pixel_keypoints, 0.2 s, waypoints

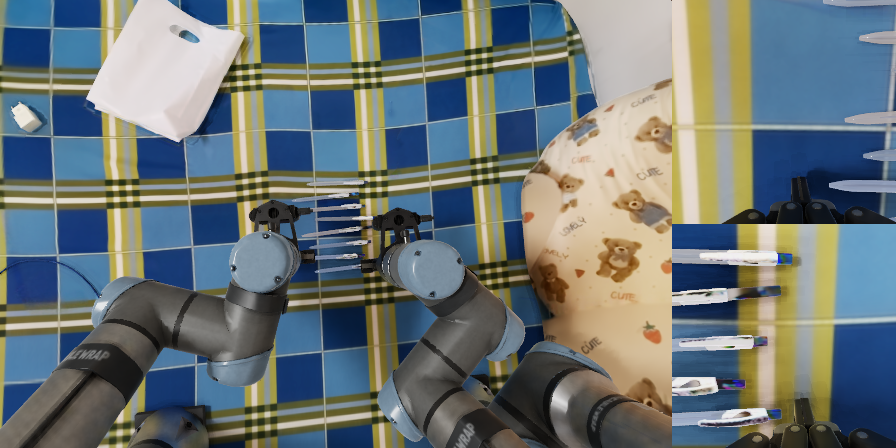R 108 87 717, -5 10 99, 99 -8 6, 0. L -108 76 698, -5 10 99, 99 -8 6, 1. Camera 734, 5 -10 -99

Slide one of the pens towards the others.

R550563500535560500542559500 L444552500454551500447551501
